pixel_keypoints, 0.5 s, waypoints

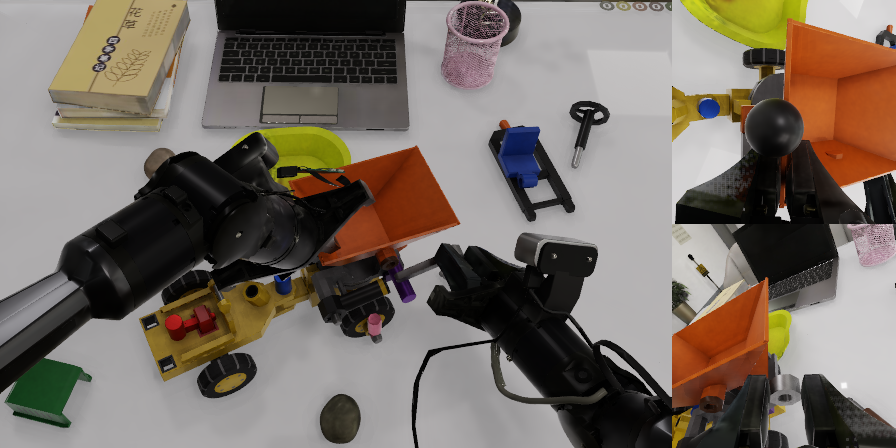R 127 35 688, -42 -55 72, 83 8 55, 20. L -17 22 669, 34 14 93, 83 -51 -22, 3. Camera 726, 0 -56 -83

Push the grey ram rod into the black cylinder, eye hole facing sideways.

R697679496613558503628559487 L430509500490527501475541500
